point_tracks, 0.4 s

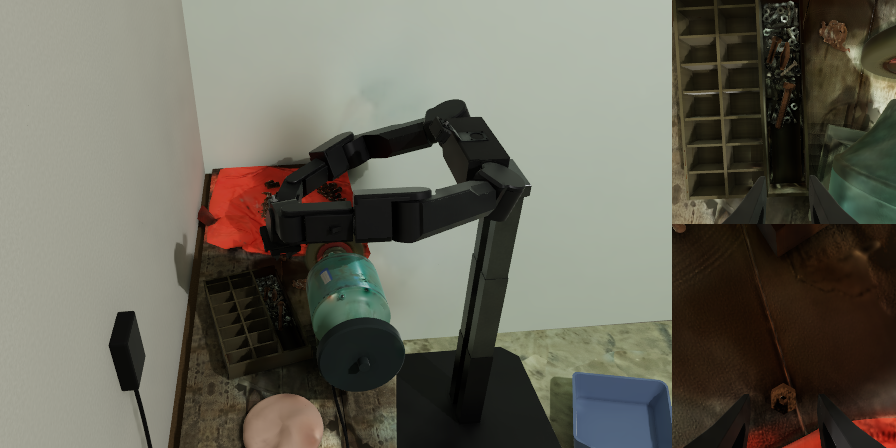R -161 91 1919, -9 98 18, -98 -12 18, 38. L -132 74 1511, -12 57 82, 95 -18 26, 24. Camera 1177, 0 -83 -56
0: (287.0, 215.5, 1.898)
1: (293.1, 254.9, 1.914)
2: (275.0, 252.3, 1.925)
10: (284.5, 226.8, 1.413)
11: (290.7, 252.8, 1.517)
12: (273.0, 256.3, 1.505)

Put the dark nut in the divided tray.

0: (286.8, 216.5, 1.897)
1: (286.8, 255.1, 1.916)
2: (280.6, 254.2, 1.920)
10: (284.4, 226.9, 1.413)
11: (290.9, 252.9, 1.517)
12: (272.7, 256.4, 1.505)
